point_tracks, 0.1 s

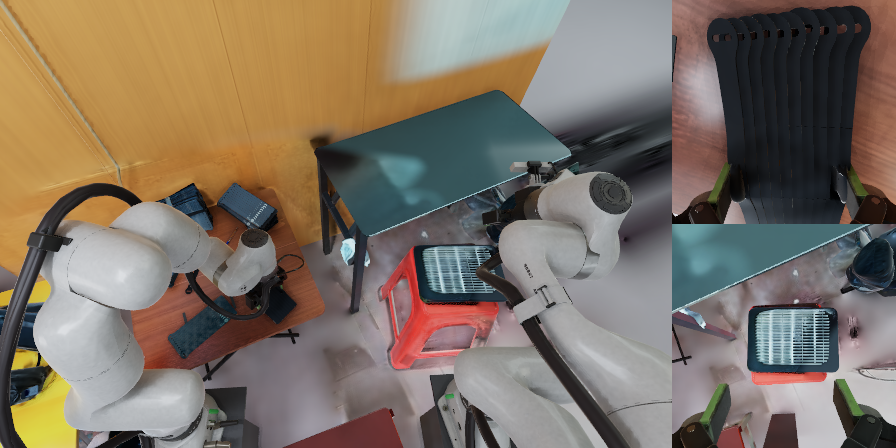R 415 -8 913, -4 12 99, 100 -3 4, 91. L -218 242 1209, -4 61 79, 66 -58 48, 88. Camera 1140, -1 -57 -82
0: (531.6, 213.9, 0.793)
1: (482.3, 221.6, 0.910)
2: (526.3, 220.1, 0.915)
10: (265.0, 280.2, 1.114)
11: (281.3, 287.1, 1.235)
12: (256.5, 309.5, 1.183)

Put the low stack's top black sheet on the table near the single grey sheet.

10: (265.6, 278.4, 1.117)
11: (280.3, 286.8, 1.236)
12: (258.2, 306.6, 1.189)
